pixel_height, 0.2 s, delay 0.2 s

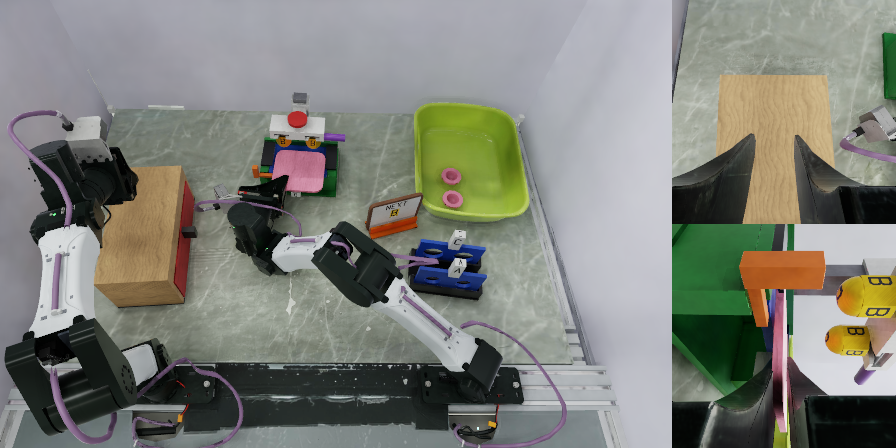R -95 871 634, 13 3 99, 0 -100 3, 6. L -387 728 528, 0 46 89, 99 -9 5, 31. Camera 946, 3 86 51, 100 -4 0

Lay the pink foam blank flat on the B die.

R283176073501499499494 L125177218500500500499
